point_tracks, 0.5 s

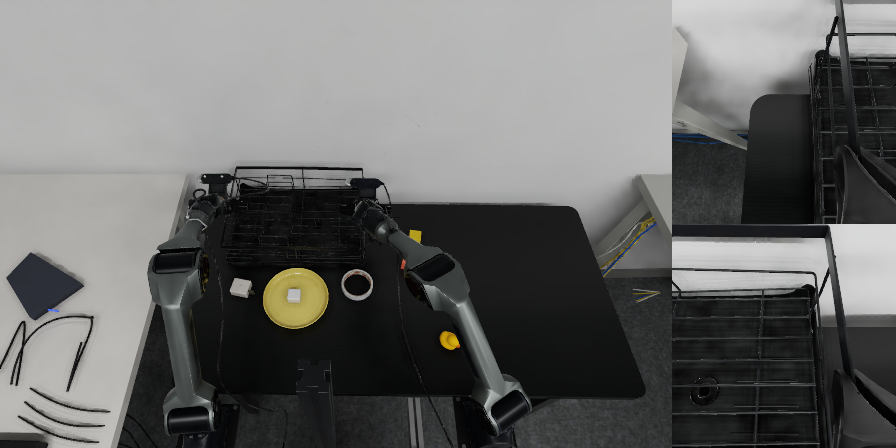R 81 -51 1213, 1 -14 99, 100 2 -1, 2. L -314 -57 1215, 1 -8 100, 100 2 -1, 2. Camera 1090, -1 -57 -82
0: (366.1, 211.2, 1.094)
1: (359.8, 206.8, 1.213)
2: (367.3, 206.9, 1.213)
10: (217.5, 206.2, 1.095)
11: (233.4, 204.9, 1.215)
12: (225.9, 204.8, 1.215)

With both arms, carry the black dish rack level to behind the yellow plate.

0: (366.3, 216.5, 1.106)
1: (354.4, 211.9, 1.226)
2: (374.6, 211.7, 1.224)
10: (219.8, 212.3, 1.109)
11: (241.8, 211.4, 1.228)
12: (221.9, 211.5, 1.229)
